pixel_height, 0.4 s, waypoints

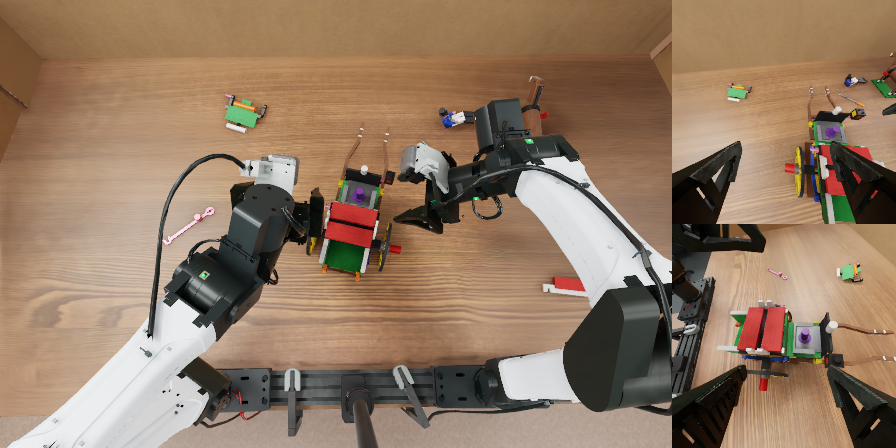R 114 613 257, -76 64 5, 16 11 98, 84. L -80 574 253, 16 57 81, 98 -3 -17, 92. Camera 791, 0 95 32, 100 0 0

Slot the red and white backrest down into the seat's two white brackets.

R424202174491516488501 L276187171496512505499
